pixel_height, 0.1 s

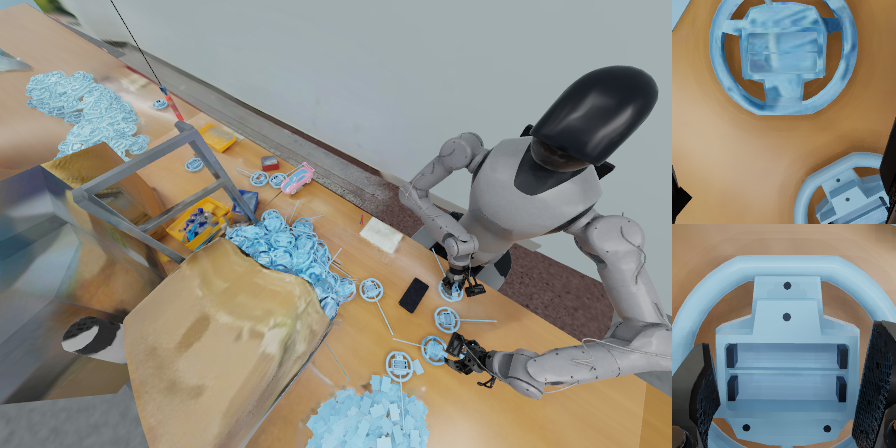R 511 1098 307, 12 86 -49, -97 0 -24, 56. L 413 1000 64, -42 87 27, 55 0 84, 79. Camera 1143, 0 86 51, 100 0 0

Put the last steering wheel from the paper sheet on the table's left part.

R453291038500499500524 L453351142500500500501
